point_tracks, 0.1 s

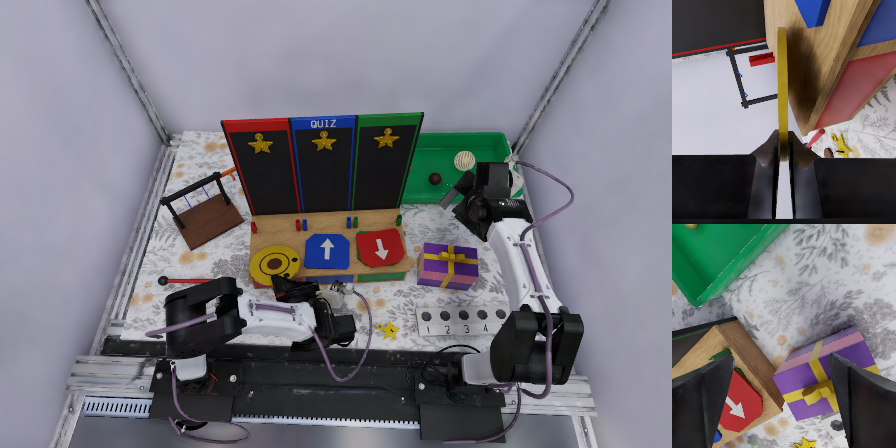R 303 -21 955, 15 -12 98, 77 63 -4, 85. L -139 134 953, -29 -64 71, 5 74 68, 6. Camera 999, 1 -51 -86
0: (470.4, 220.9, 0.838)
1: (444.1, 201.6, 0.957)
2: (478.1, 229.1, 0.953)
10: (288.4, 319.8, 0.867)
11: (279.1, 283.0, 0.962)
12: (277.5, 276.0, 0.944)

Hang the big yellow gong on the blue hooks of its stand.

0: (470.4, 220.9, 0.837)
1: (444.1, 201.5, 0.957)
2: (478.2, 229.1, 0.953)
10: (290.1, 318.7, 0.864)
11: (280.3, 281.0, 0.956)
12: (279.2, 275.7, 0.942)
